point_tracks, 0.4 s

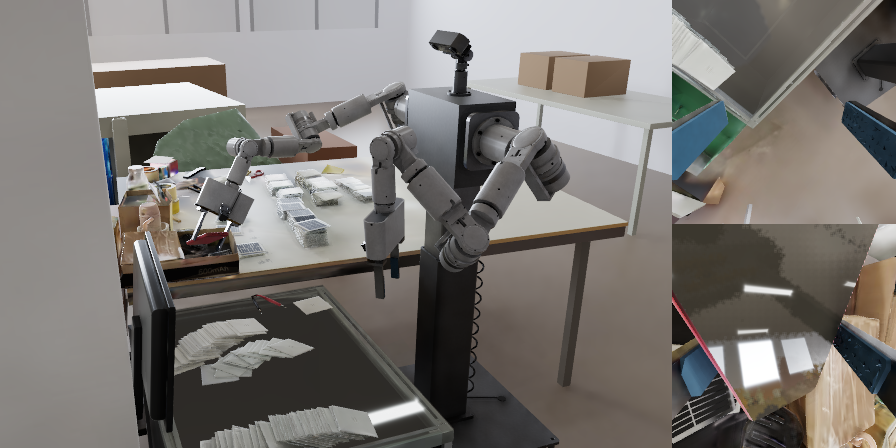R -395 54 2021, -39 91 -12, -79 -40 -46, 75. L 119 135 1516, 7 93 37, 40 -36 84, 94. Camera 921, 0 -94 -34
0: (223.1, 206.0, 2.036)
1: (220.5, 247.6, 2.043)
2: (193.3, 235.6, 1.999)
10: (385.7, 234.4, 1.472)
11: (395.7, 272.1, 1.564)
12: (379.3, 293.8, 1.468)

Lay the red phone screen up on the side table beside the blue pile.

0: (224.0, 203.3, 2.034)
1: (220.0, 244.4, 2.040)
2: (195.0, 233.3, 2.000)
10: (385.7, 234.5, 1.472)
11: (395.7, 272.2, 1.563)
12: (379.4, 293.9, 1.468)
